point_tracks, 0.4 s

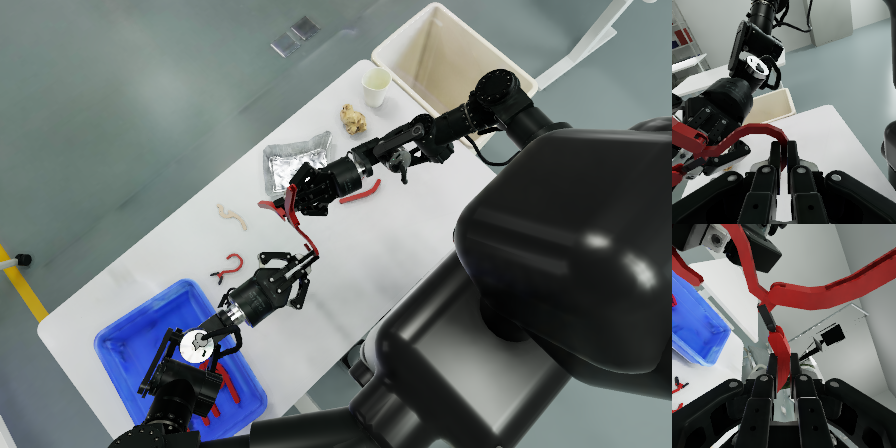R -108 -36 836, -89 43 -14, -23 -70 -67, 13. L -48 64 802, 74 -55 38, 57 82 7, 8. Camera 1121, 0 -26 -96
0: (335.4, 180.8, 0.854)
1: (284.2, 211.8, 0.848)
2: (279.0, 199.6, 0.825)
10: (259.9, 296.0, 0.756)
11: (315.2, 263.4, 0.803)
12: (306.9, 251.5, 0.801)

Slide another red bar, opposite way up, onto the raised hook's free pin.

0: (339.1, 183.9, 0.851)
1: (286.7, 212.3, 0.841)
2: (283.6, 204.9, 0.827)
10: (259.9, 296.0, 0.756)
11: (314.1, 261.7, 0.802)
12: (308.1, 253.2, 0.801)
